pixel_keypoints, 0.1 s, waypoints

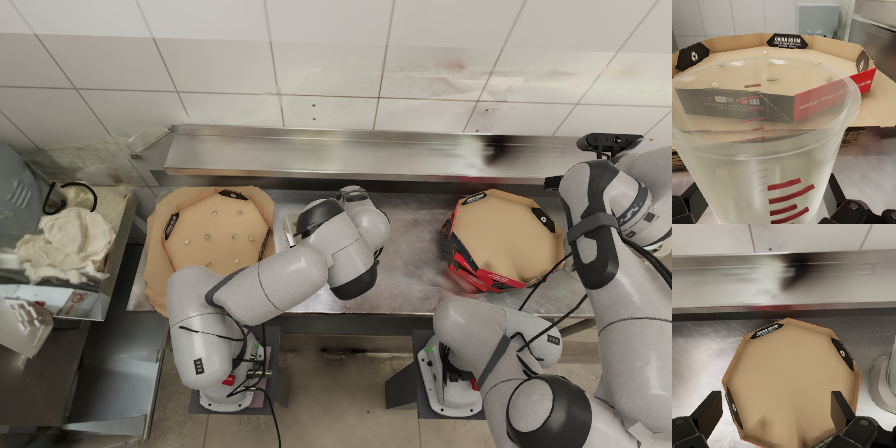R 557 -90 929, 0 -1 100, 100 5 0, 88. L -155 43 1367, -92 14 37, 6 -88 47, 88. Camera 1284, 2 -47 -88

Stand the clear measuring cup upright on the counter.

R760438500703444500749447500 L487510497459496499455540496
